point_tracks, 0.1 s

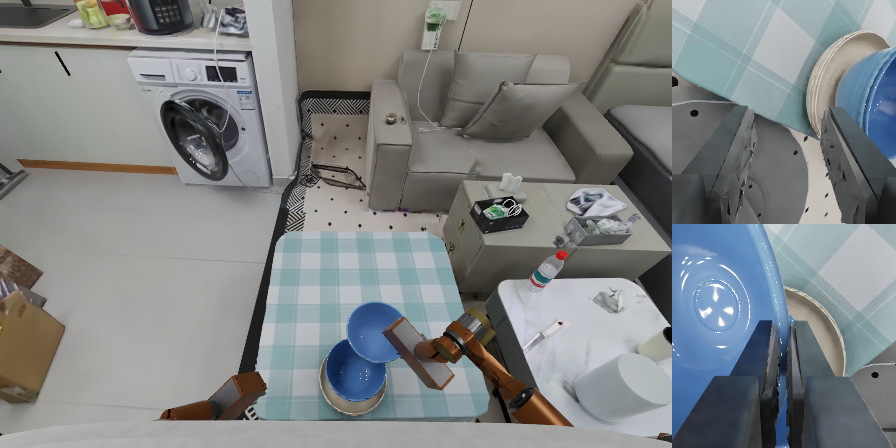R 169 331 816, -10 40 91, 64 73 -25, 2. L -189 413 763, 38 29 88, 72 -69 -8, 22. Base. Camera 1056, 1 -67 -74
0: (417.6, 352.3, 0.706)
1: (399.2, 350.2, 0.818)
2: (405.1, 357.3, 0.813)
10: (221.6, 407.5, 0.658)
11: (262.8, 391.2, 0.762)
12: (250.6, 402.5, 0.765)
base: (0.000, 0.000, 0.000)

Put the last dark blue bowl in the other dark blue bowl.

0: (402.5, 369.4, 0.688)
1: (385.6, 365.0, 0.800)
2: (391.1, 371.7, 0.795)
10: (221.7, 407.4, 0.658)
11: (262.8, 391.2, 0.762)
12: (250.8, 402.4, 0.765)
base: (0.000, 0.000, -0.001)
